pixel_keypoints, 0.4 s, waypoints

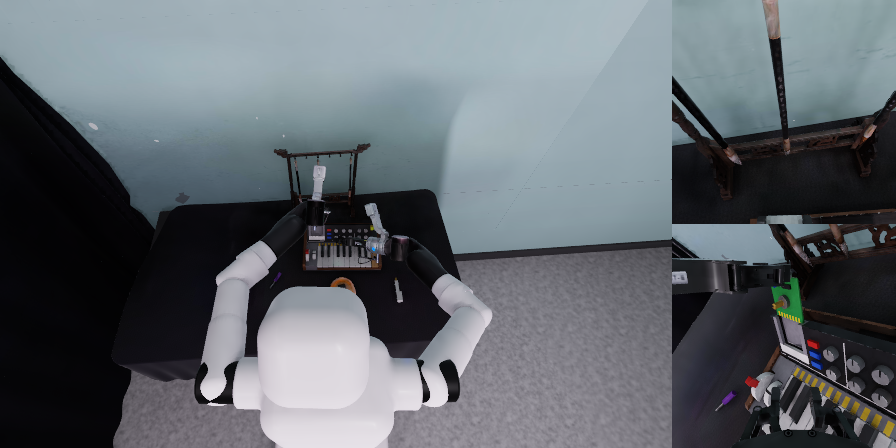R 14 60 1346, -79 -10 60, 61 -4 79, 29. L -72 -56 1366, -2 -10 100, 100 7 3, 36. Camera 1257, -1 -57 -82

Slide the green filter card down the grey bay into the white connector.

R530529500499524497508522503 L479482501484479501478480502
